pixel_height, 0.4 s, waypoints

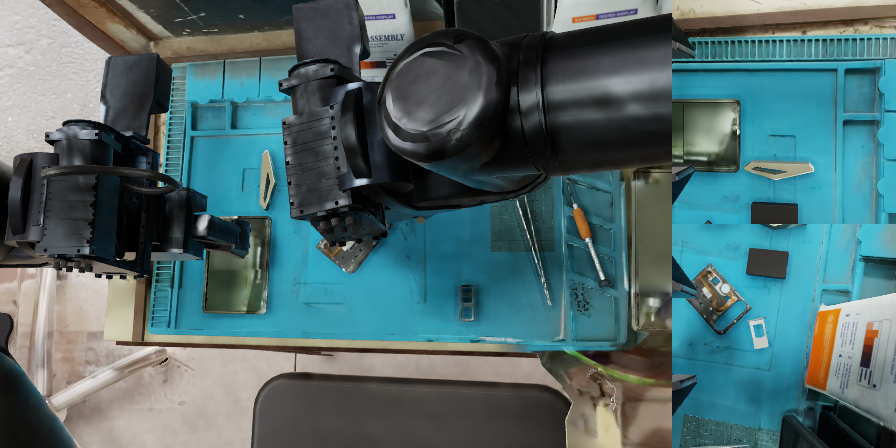R -111 652 138, 0 100 0, 99 0 12, 59. L -292 681 121, 0 100 -1, 100 0 -4, 77. Camera 726, -22 96 19, 97 23 0

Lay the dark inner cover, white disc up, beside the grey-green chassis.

R366217065500539499501 L086238078501500500501
